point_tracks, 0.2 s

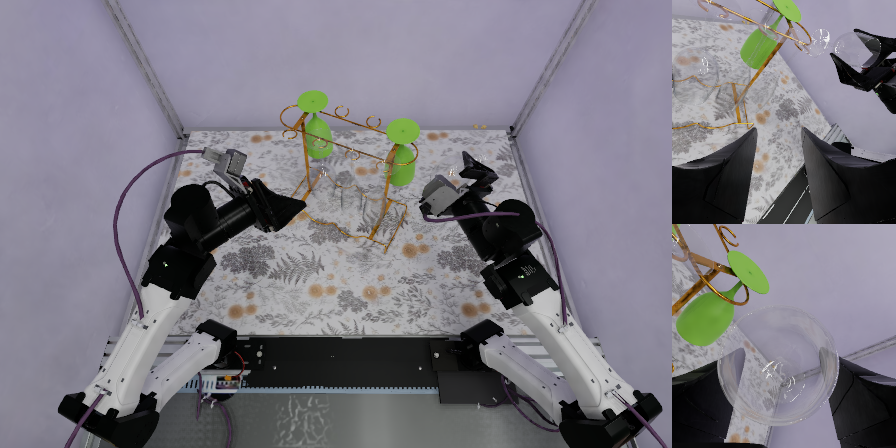R 228 -111 721, -38 -83 40, 55 -56 -62, 69. L -83 -44 706, 74 -54 41, 58 19 -79, 40. Camera 940, -1 -50 -86
0: (483.6, 217.8, 0.672)
1: (434.3, 182.1, 0.749)
2: (468.0, 152.8, 0.693)
10: (241.2, 235.0, 0.657)
11: (301.1, 203.5, 0.682)
12: (286.0, 199.0, 0.730)

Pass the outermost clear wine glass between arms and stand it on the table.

0: (483.7, 208.4, 0.698)
1: (439.6, 171.2, 0.769)
2: (471.3, 148.1, 0.727)
10: (249.6, 230.8, 0.692)
11: (304.5, 200.5, 0.729)
12: (286.6, 194.2, 0.769)
